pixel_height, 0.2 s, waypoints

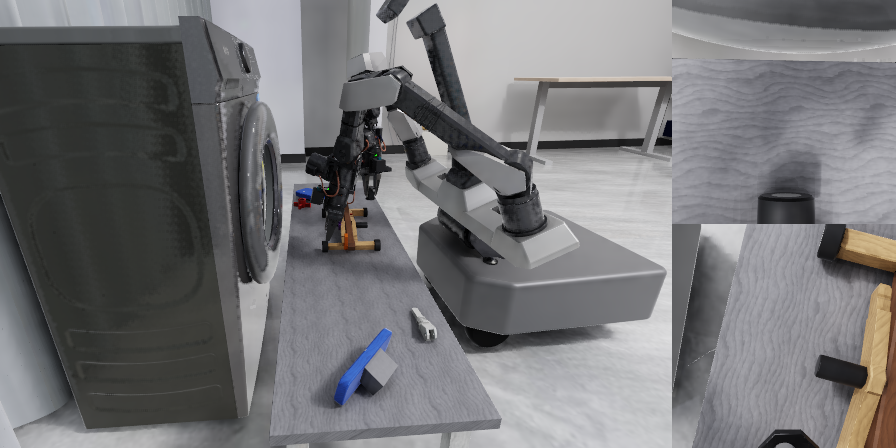R 105 343 1107, 0 100 -1, -95 0 -32, 17. L -23 408 948, -26 96 7, -5 -9 99, 51. Camera 770, 0 37 93, 100 1 0

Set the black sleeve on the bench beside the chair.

R388215381501473501483 L329232363501500499501
